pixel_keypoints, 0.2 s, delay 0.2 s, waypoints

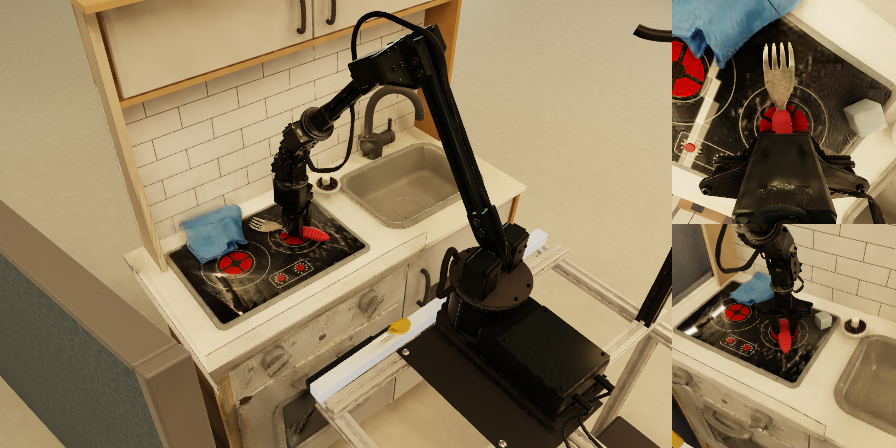R -61 4 971, -2 75 66, 38 -61 70, 21. Camera 660, 0 -75 -66

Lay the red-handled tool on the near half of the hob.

R465394471463496477471479470
